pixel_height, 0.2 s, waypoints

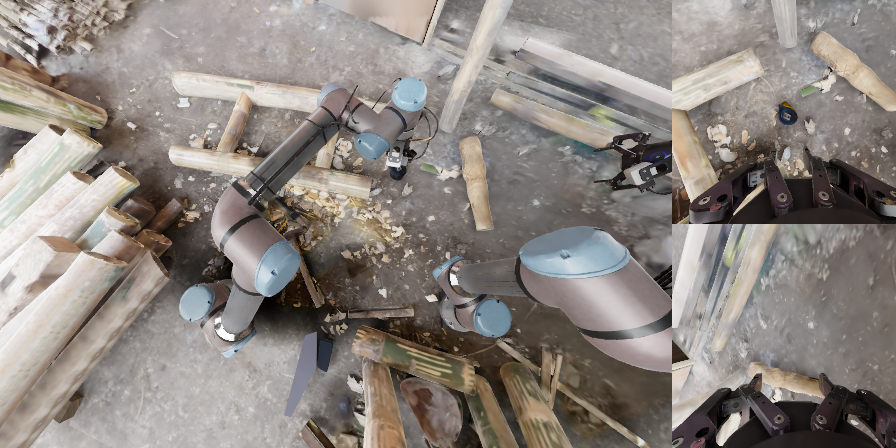R 786 644 346, -16 94 32, 7 33 -94, 88. L 195 730 441, 11 99 8, 72 -2 -70, 44. Camera 969, -2 97 25, 100 2 0

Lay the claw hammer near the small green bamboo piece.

R596167325 L394156247501500499499
